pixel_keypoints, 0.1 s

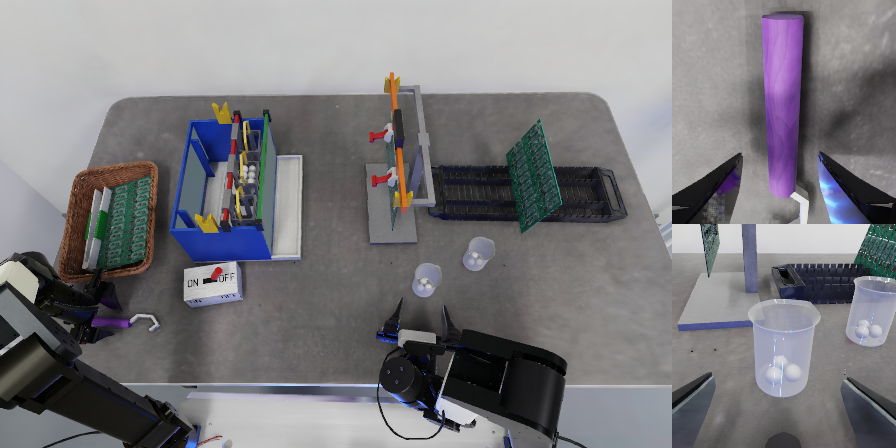R 174 165 841, 18 -76 62, 98 15 -10, 78. L -457 199 867, 22 47 86, 6 -88 47, 45. Camera 870, -2 -48 -88

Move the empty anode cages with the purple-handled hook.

R583710500563617500609629500 L239620510287624507278667511
